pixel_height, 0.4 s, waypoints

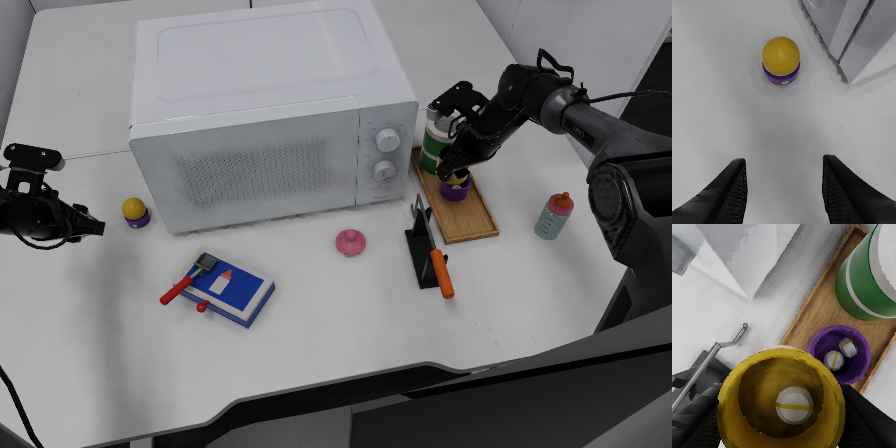R 204 651 609, -22 94 27, 74 -2 67, 56. L -401 647 481, 11 85 51, 98 0 -22, 39. Camera 796, 0 80 59, 100 0 0

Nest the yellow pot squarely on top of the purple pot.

R465152134498501501495 L078223150500500500501
